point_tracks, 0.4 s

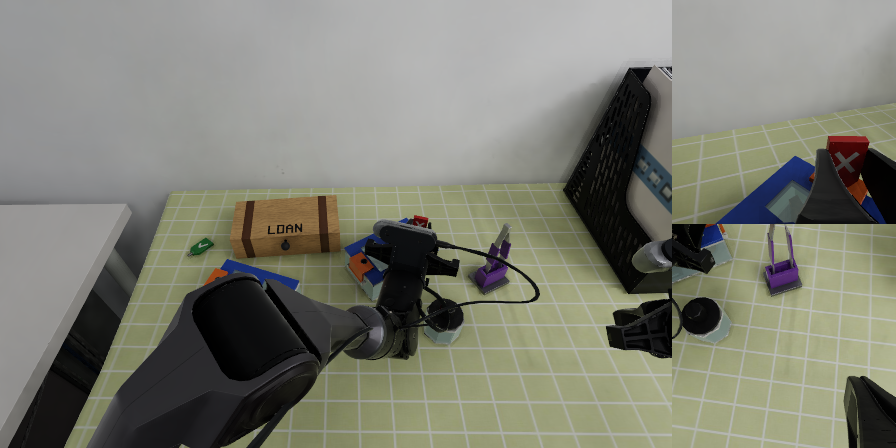R 333 109 431, -4 14 99, 99 -10 5, 0. L 141 8 642, 33 -62 71, 94 22 -25, 23. Camera 567, -3 -67 -74
0: (744.7, 335.9, 0.312)
1: (619.8, 320.8, 0.430)
2: (636.6, 318.9, 0.431)
10: (404.3, 279.5, 0.557)
11: (431.5, 231.4, 0.637)
12: (406.3, 225.8, 0.648)

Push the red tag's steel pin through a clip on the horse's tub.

0: (744.7, 336.0, 0.312)
1: (619.8, 321.0, 0.430)
2: (636.6, 319.0, 0.431)
10: (404.4, 279.9, 0.557)
11: (437.0, 233.2, 0.635)
12: (401.4, 225.3, 0.651)
